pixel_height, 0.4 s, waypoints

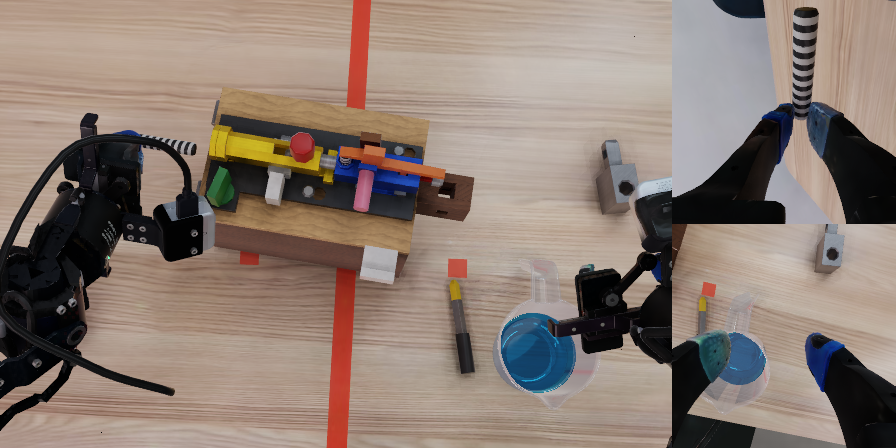R 232 638 120, -4 87 49, 99 -4 16, 49. L -183 670 240, 12 56 82, -13 83 -54, 10. Camera 819, 0 97 24, 100 0 0

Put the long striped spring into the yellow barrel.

R622271181500500500501 L141137153504502499490
